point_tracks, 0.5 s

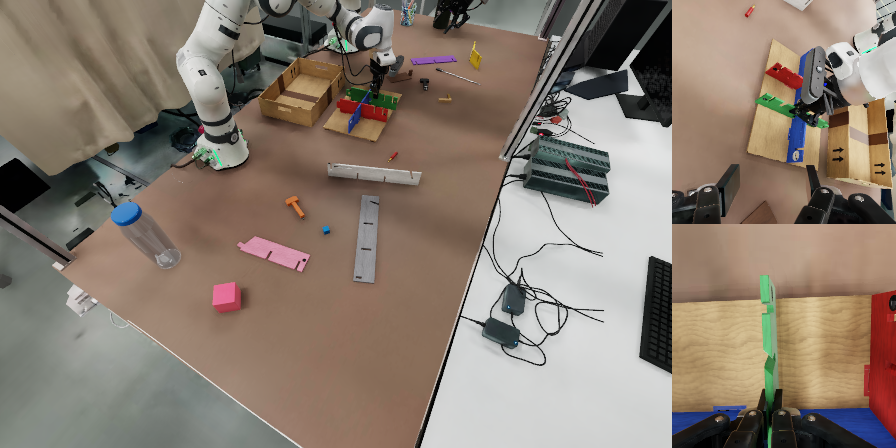R 185 -593 1399, 3 58 82, -42 75 -51, 7. L 437 -826 1268, -63 66 41, -78 -51 -37, 60. Camera 858, -2 -59 -81
0: (378.4, 69.4, 1.301)
1: (377.2, 93.6, 1.406)
2: (375.1, 96.8, 1.392)
10: (463.6, -1.8, 1.219)
11: (434.4, 18.8, 1.253)
12: (446.9, 33.2, 1.283)

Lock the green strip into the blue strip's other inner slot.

0: (375.6, 68.6, 1.303)
1: (374.4, 93.3, 1.407)
2: (372.8, 95.6, 1.396)
10: (463.6, -1.7, 1.219)
11: (434.4, 18.9, 1.253)
12: (446.9, 33.2, 1.282)
